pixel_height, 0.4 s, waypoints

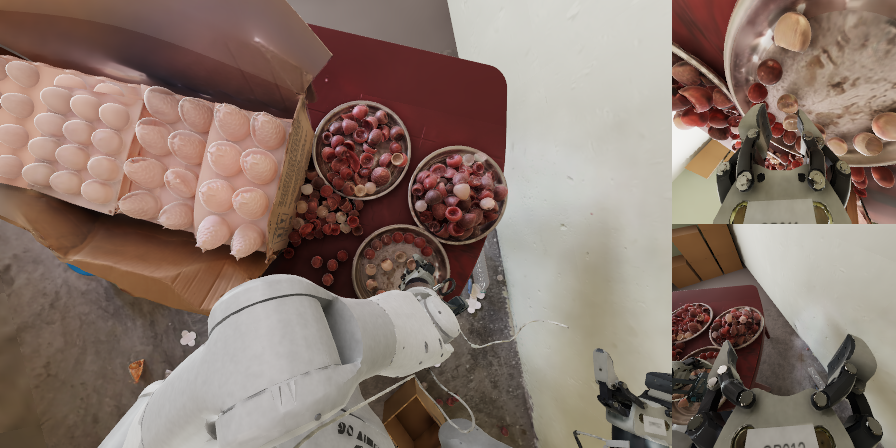R 501 407 -237, 28 29 91, 95 2 -30, 126. L 210 663 -138, 23 94 25, -63 34 -70, 37. Camera 704, 0 100 -4, 100 0 0

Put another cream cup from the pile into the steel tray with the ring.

L417270067500500500499
